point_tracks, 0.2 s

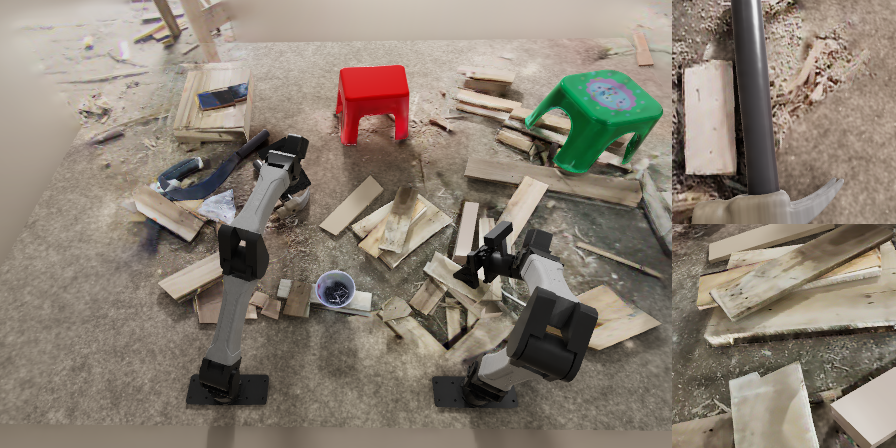R 356 126 1004, -63 -12 77, 73 -43 53, 74. L -128 -97 1140, -17 2 99, 85 -51 16, 47. Camera 986, -2 -55 -83
0: (508.3, 280.2, 0.912)
1: (455.6, 278.2, 0.979)
2: (474.2, 261.4, 1.029)
10: (297.4, 188.4, 1.022)
11: (304.2, 187.7, 1.145)
12: (285.6, 198.3, 1.135)

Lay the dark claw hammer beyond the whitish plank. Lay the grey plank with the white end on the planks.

0: (510.8, 283.6, 0.911)
1: (459.9, 283.6, 0.992)
2: (481.1, 269.1, 1.036)
10: (298.2, 192.3, 1.065)
11: (299.2, 190.0, 1.188)
12: (281.3, 200.1, 1.171)
